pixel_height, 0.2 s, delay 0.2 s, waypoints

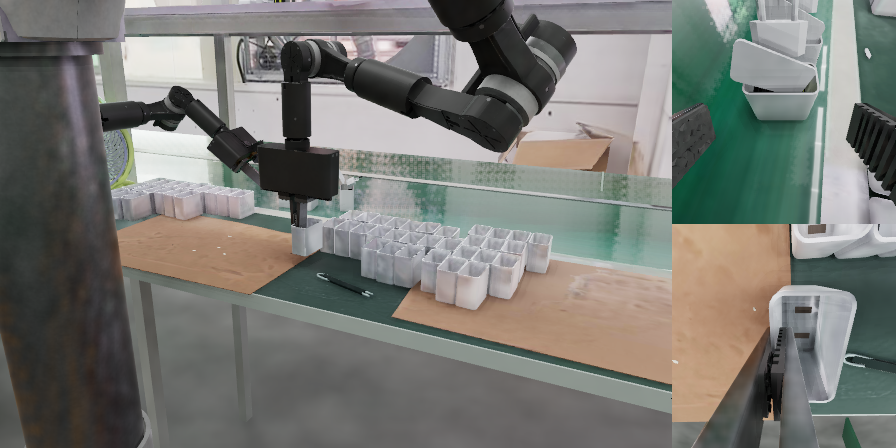R -65 303 895, 0 100 0, 86 0 -52, 2. L -163 299 1257, 74 65 -20, -26 0 -96, 80. Camera 366, 0 32 95, 100 0 0

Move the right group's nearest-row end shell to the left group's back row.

R276212061501488501498 L268177067499500500500
